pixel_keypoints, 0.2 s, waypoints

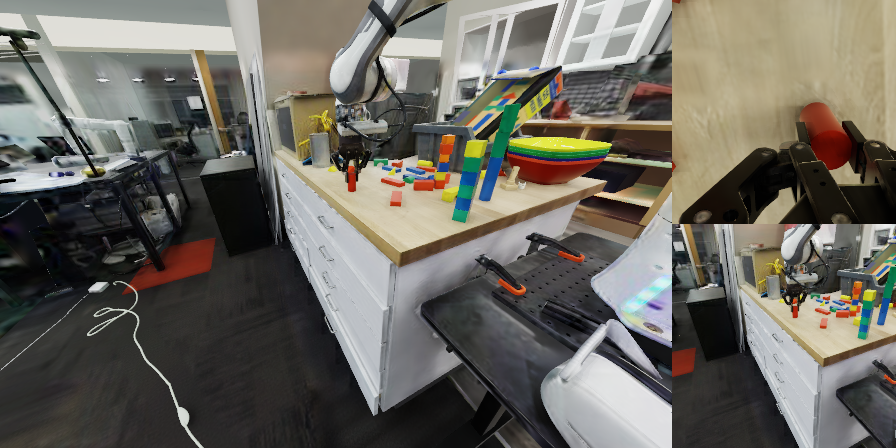R 53 -156 720, 6 88 47, -97 17 -20, 30. Camera 250, -6 -88 -47

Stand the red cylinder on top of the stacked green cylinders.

R515373495518429491513429499
